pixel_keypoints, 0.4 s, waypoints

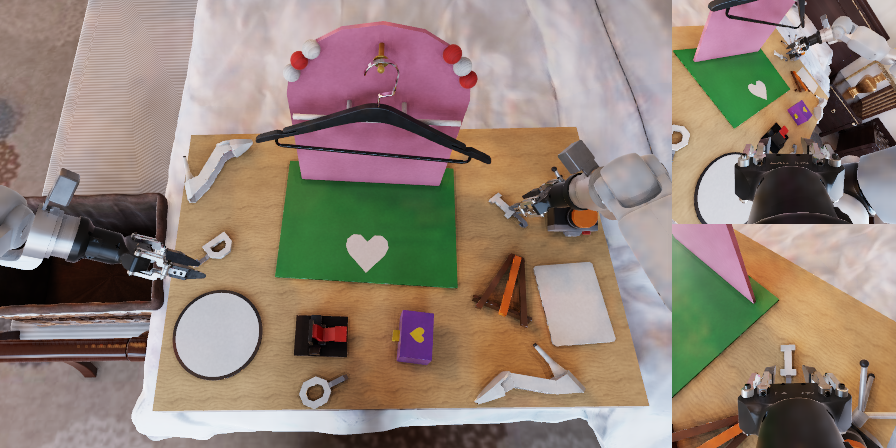R 404 -48 1044, -24 6 97, 79 -57 24, 44. L -234 75 792, 81 29 52, 43 31 -85, 51. Camera 1077, -2 -41 -91

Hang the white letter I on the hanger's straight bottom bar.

R702461552659481548676461546 L288539500365581497358554503
